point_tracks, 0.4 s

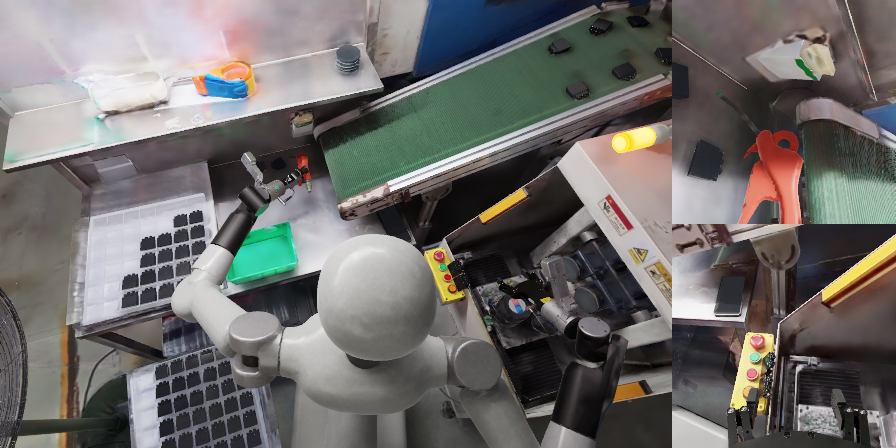R 500 153 1025, -25 -41 88, 95 -30 13, 69. L -118 -182 1316, 54 -44 72, 48 -54 -69, 21. Camera 1224, -1 -47 -88
0: (545.5, 303.9, 0.920)
1: (499.3, 283.2, 1.019)
2: (527.3, 273.1, 1.031)
10: (282.2, 185.8, 1.230)
11: (305.9, 170.0, 1.302)
12: (301.1, 177.2, 1.330)

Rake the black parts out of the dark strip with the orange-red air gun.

10: (267.7, 180.3, 1.272)
11: (290.1, 166.8, 1.351)
12: (288.0, 170.3, 1.365)
